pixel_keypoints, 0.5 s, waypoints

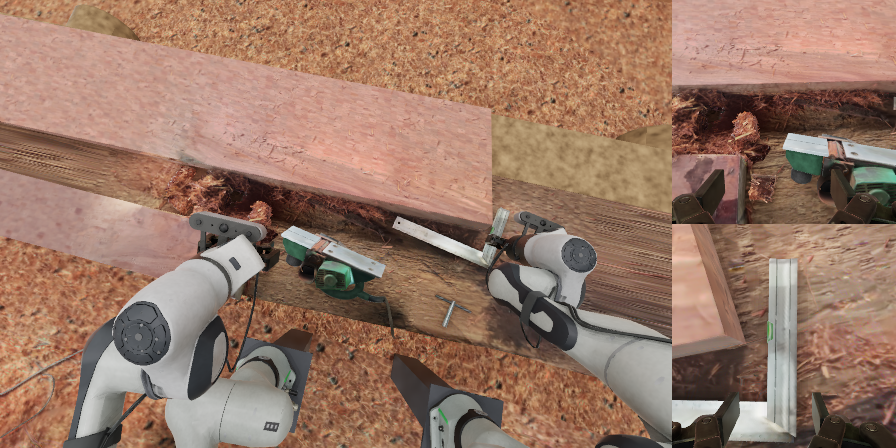R 519 71 976, 9 2 100, 92 39 -9, 63. L -184 36 682, 11 -25 96, 97 22 -5, 88. Camera 1053, 0 -22 -98

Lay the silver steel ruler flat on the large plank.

R671534579642524570668540569
